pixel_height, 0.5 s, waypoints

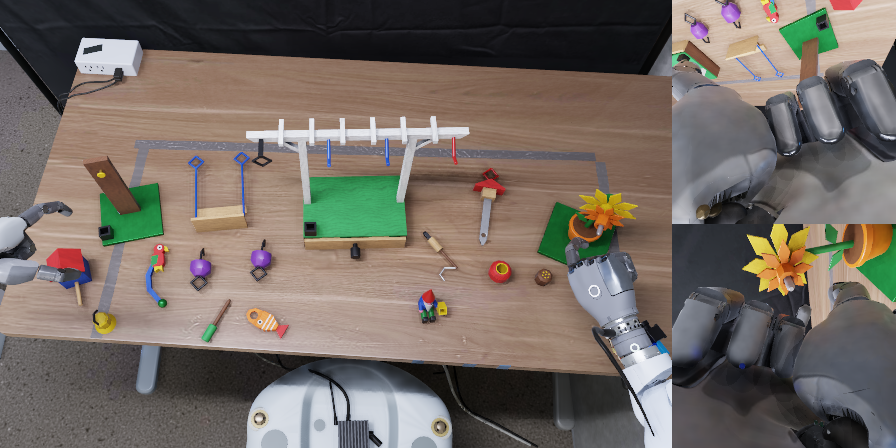R 460 987 417, 40 50 77, 48 60 -64, 27, tips -46 -147 235, -43 -180 234, -20 -146 137, 1 -146 132, 19 -154 122. L -427 853 367, 51 85 13, -32 5 95, 96, tips -48 118 233, -51 231 232, -8 146 136, 12 148 131, 31 153 121. Camera 1133, 0 90 43, 100 0 0

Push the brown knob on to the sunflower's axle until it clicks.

R578259123464527547501t500500500 L065250280500500500501t500500500
